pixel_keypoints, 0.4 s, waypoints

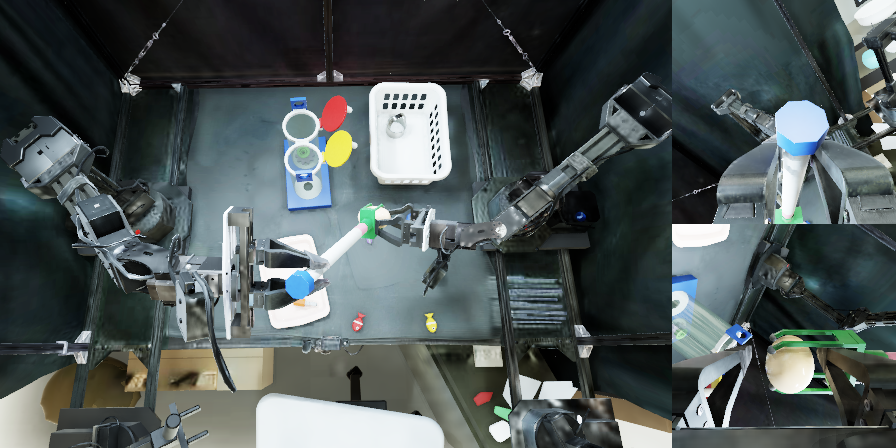R 73 -6 758, -94 -7 32, -33 23 -91, 59. L -18 59 475, 100 5 3, -6 97 24, 12. Camera 1021, 0 -29 -96

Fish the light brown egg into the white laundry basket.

R599499496538487488530498501 L384565498484584494485561500
